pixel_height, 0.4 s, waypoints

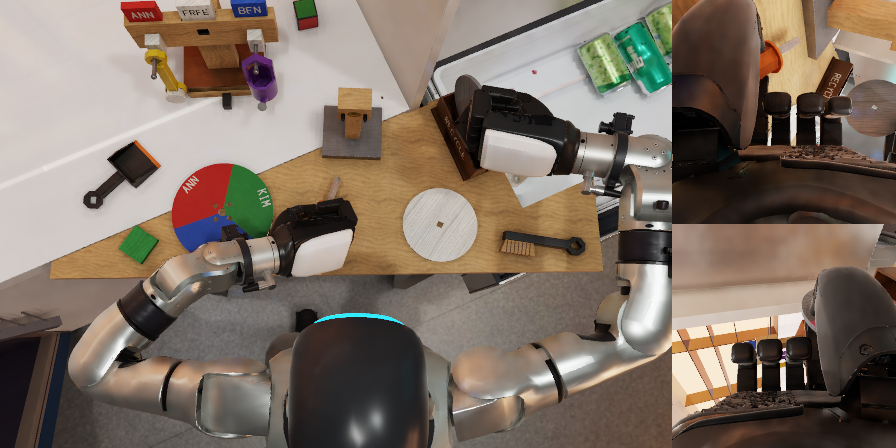R 201 714 305, -26 74 63, -93 -1 -38, 4, tips -61 91 179, -67 112 183, -56 85 122, -74 95 116, -93 101 109. L -18 863 173, 21 80 56, -94 0 34, 23, tips -24 -74 195, -26 -118 199, -29 -83 134, -49 -87 131, -70 -93 128. Camera 878, 0 98 18, 100 0 0

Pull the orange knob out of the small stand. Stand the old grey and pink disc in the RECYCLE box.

R486099162505500500496t500500500i500500500 L325215015500500500484t500501500i500500500
